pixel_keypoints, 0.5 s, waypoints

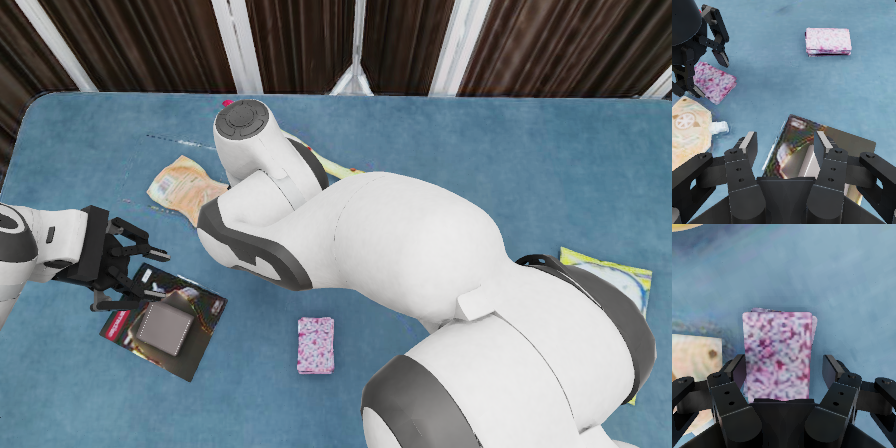R -122 -8 921, -1 38 93, 89 43 -16, 68. L -278 80 762, 59 29 75, 0 93 -36, 52. Camera 874, 1 -36 -93

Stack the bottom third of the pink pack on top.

R425450508414476508453506508 L246549500319611500325544500
